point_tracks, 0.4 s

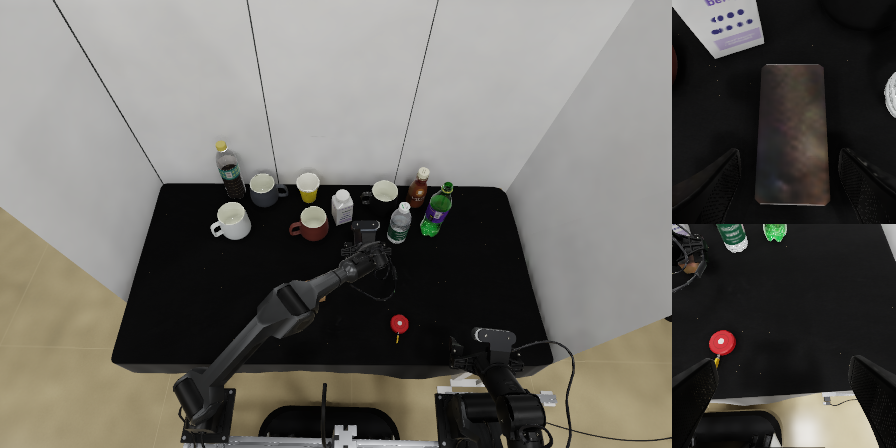R 314 272 854, 0 -23 97, 100 7 2, 99. L 83 79 1168, -6 -1 100, 100 -2 6, 75. Camera 1064, 2 -52 -85
0: (497.3, 377.8, 0.737)
1: (449.0, 342.7, 0.853)
2: (501.1, 346.1, 0.855)
10: (368.6, 252.9, 1.048)
11: (378.2, 249.3, 1.171)
12: (347.5, 249.9, 1.165)

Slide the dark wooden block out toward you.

0: (486.8, 354.7, 0.780)
1: (443.2, 332.5, 0.899)
2: (490.5, 337.7, 0.900)
10: (368.9, 253.4, 1.052)
11: (373.7, 250.2, 1.173)
12: (353.4, 250.3, 1.170)
